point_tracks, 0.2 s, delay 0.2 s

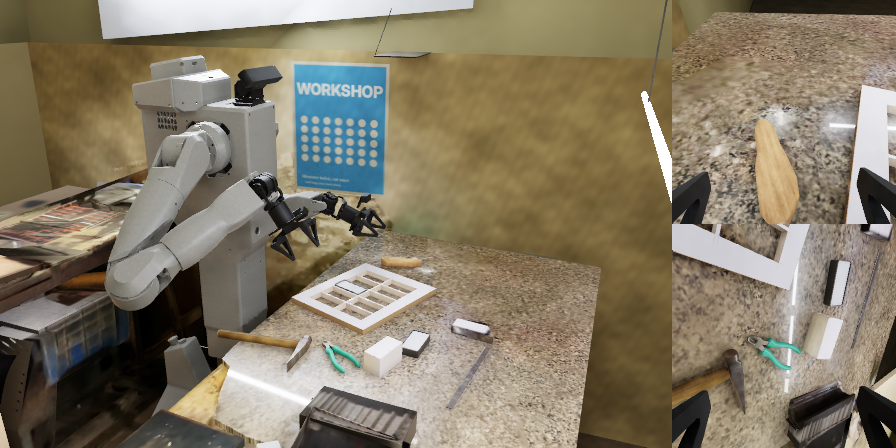R -90 72 1653, 54 84 7, 76 -44 -48, 89. L 152 21 2102, 87 45 -21, -38 32 -87, 90. Base. Head -6 50. Camera 873, 0 -94 -34
0: (280.6, 213.6, 1.644)
1: (289.9, 257.8, 1.679)
2: (318.5, 241.3, 1.626)
10: (349.4, 214.8, 2.128)
11: (373.8, 235.1, 2.055)
12: (383.6, 225.0, 2.150)
base: (0.000, 0.000, 0.000)
head: (-0.106, 0.872)

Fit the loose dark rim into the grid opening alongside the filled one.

10: (349.4, 214.8, 2.128)
11: (373.9, 235.1, 2.055)
12: (383.6, 225.0, 2.150)
base: (0.021, -0.002, 0.000)
